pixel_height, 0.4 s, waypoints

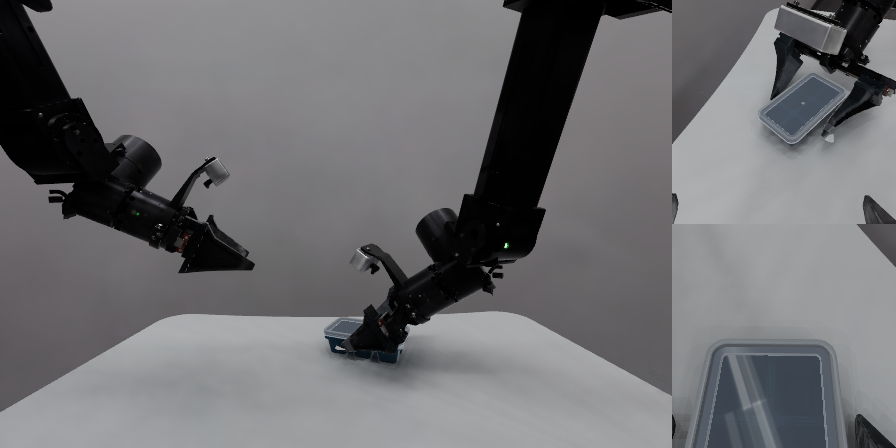R 35 175 449, -76 57 32, 39 1 92, 87. L -128 56 414, 84 44 32, 34 5 -94, 88. Camera 202, 0 3 100, 100 1 0

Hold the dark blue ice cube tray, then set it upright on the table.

R362332028500501500501 L241257146500500500500
